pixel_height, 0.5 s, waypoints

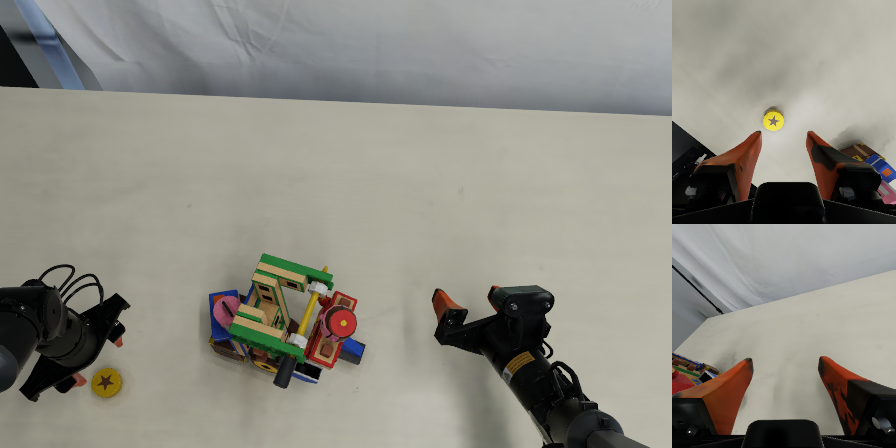R 182 860 329, -33 46 83, 92 36 17, 87. L -333 901 257, 1 100 7, 64 -6 76, 59. Camera 989, 0 89 46, 100 0 0

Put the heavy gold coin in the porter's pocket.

R477249180509513514501 L093374055492500502501
